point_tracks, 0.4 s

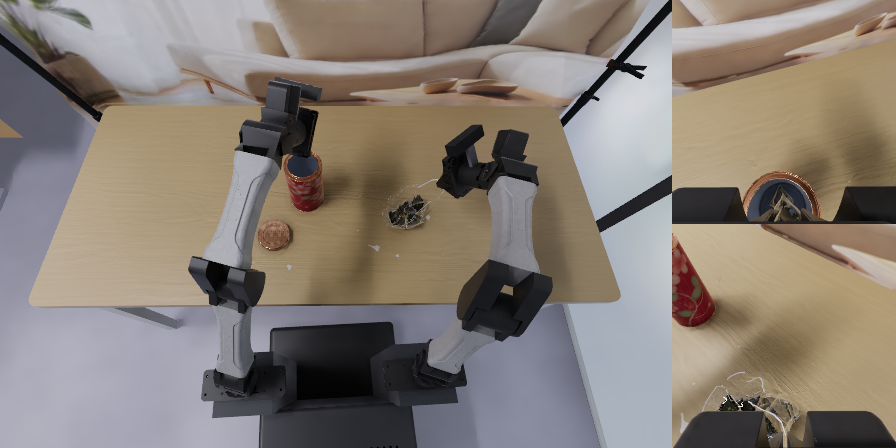R 268 -100 856, -51 -23 83, 76 -58 30, 3. L -80 -185 805, 21 -34 91, 95 28 -12, 22. Camera 905, 1 -42 -91
0: (482.0, 192.1, 0.757)
1: (438.1, 187.2, 0.853)
2: (444.1, 182.3, 0.860)
10: (285.2, 154.5, 0.696)
11: (310.9, 149.0, 0.803)
12: (294.6, 144.6, 0.808)

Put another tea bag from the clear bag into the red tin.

0: (482.0, 192.0, 0.757)
1: (438.4, 187.0, 0.853)
2: (443.9, 182.5, 0.859)
10: (286.1, 159.4, 0.722)
11: (307.9, 157.6, 0.835)
12: (294.1, 154.5, 0.839)
